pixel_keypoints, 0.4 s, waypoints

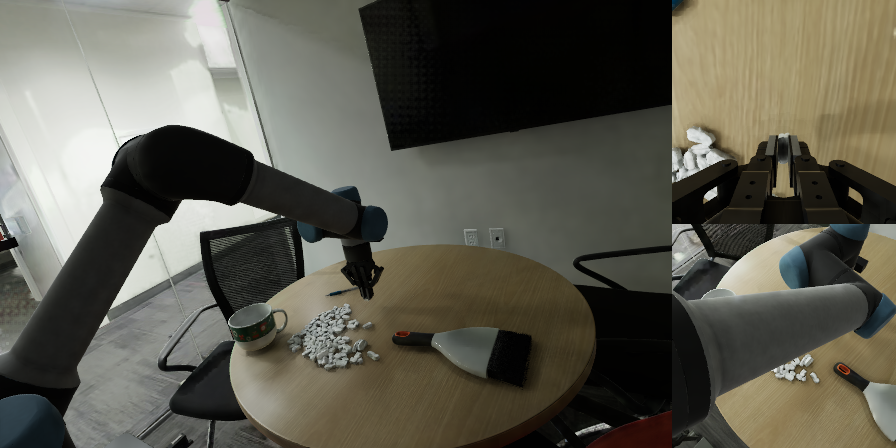R 87 192 1032, 22 94 26, 82 -4 -57, 8. Camera 529, -23 -94 -27

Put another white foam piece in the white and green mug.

R453539463462599462467600467
